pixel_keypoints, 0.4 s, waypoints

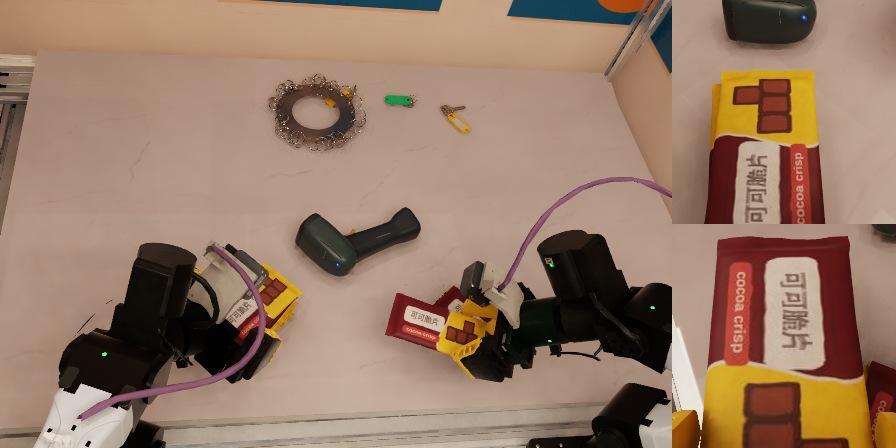R 167 141 906, -77 21 60, 30 -72 63, 66. L -119 107 855, 44 -8 89, 75 58 -32, 92. Camera 887, 14 -58 -80

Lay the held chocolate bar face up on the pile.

R724685492634703523646664492 L339667506431675511362593507
